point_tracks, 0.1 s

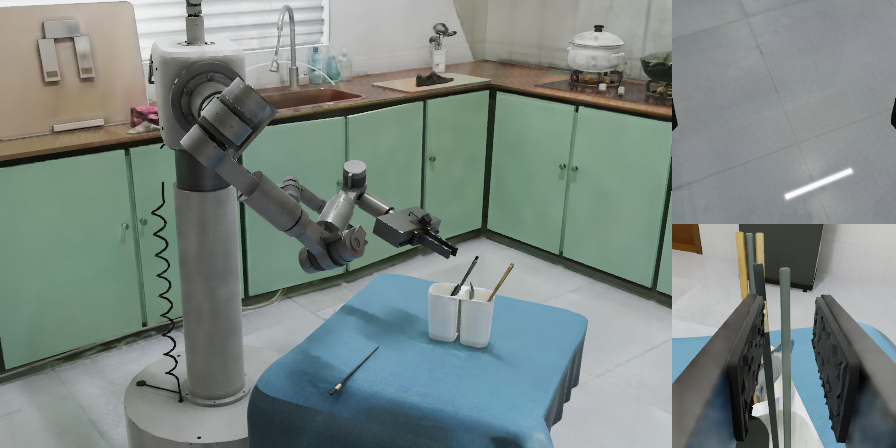R 271 65 1869, 71 45 -54, -67 19 -72, 20. L 77 43 2649, 71 54 45, 29 36 -89, 94. Base. Camera 930, 0 -94 -34
0: (410.8, 228.4, 1.934)
1: (453.6, 249.5, 1.883)
2: (444.3, 253.0, 1.855)
10: (333.4, 217.5, 2.594)
11: (364.0, 243.0, 2.598)
12: (353.3, 230.4, 2.699)
base: (0.000, 0.000, 0.000)

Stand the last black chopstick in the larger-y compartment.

0: (410.5, 228.4, 1.934)
1: (453.3, 249.5, 1.885)
2: (444.1, 253.0, 1.856)
10: (333.4, 217.5, 2.594)
11: (364.0, 243.0, 2.599)
12: (353.3, 230.4, 2.699)
